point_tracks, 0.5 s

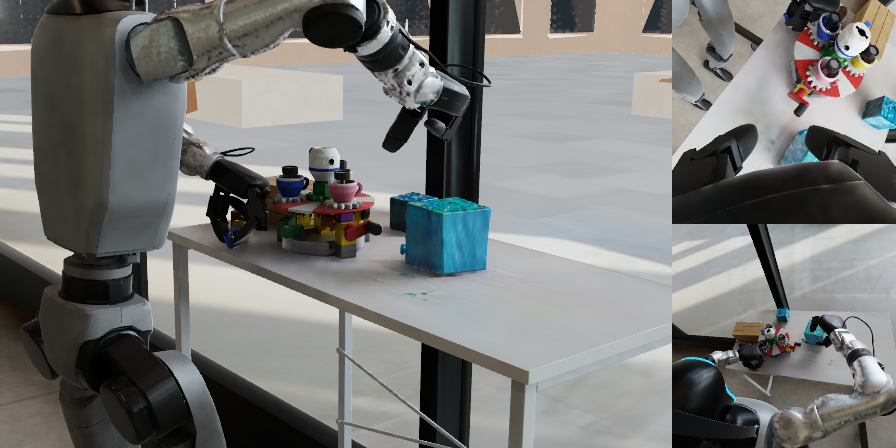R 84 -115 1275, -47 65 60, 36 -48 80, 39, tips -27 54 126, -27 100 119, -53 38 50. L -162 26 1488, -20 97 -9, 88 14 -45, 13, tips 20 73 120, 21 91 122, 50 39 48. Camera 372, 1 -97 -22
0: (446.5, 70.8, 1.203)
1: (391.6, 147.1, 1.251)
2: (405.2, 129.2, 1.299)
3: (-0.027, 0.054, 0.126)
4: (-0.027, 0.100, 0.119)
5: (-0.053, 0.038, 0.050)
10: (248.5, 165.9, 1.499)
11: (241.3, 241.9, 1.480)
12: (223.4, 238.8, 1.495)
13: (0.020, 0.073, 0.120)
14: (0.021, 0.091, 0.122)
15: (0.050, 0.039, 0.048)

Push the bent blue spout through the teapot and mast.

0: (446.5, 70.9, 1.203)
1: (391.0, 148.1, 1.249)
2: (405.8, 128.5, 1.301)
10: (248.2, 166.6, 1.500)
11: (244.3, 243.2, 1.478)
12: (219.0, 238.6, 1.499)
13: (0.020, 0.071, 0.120)
14: (0.022, 0.092, 0.123)
